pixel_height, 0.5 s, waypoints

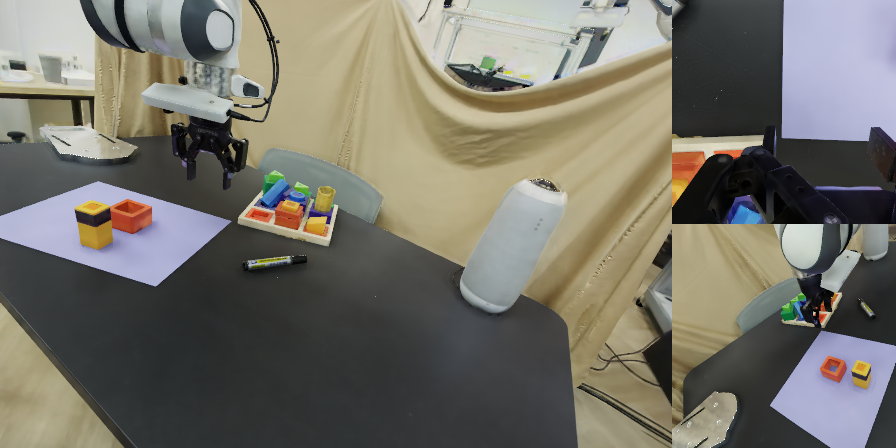R -195 269 628, 3 100 2, -98 3 17, 70. Camera 372, 10 43 90, 97 -23 0

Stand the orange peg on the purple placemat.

R284189098498493503500
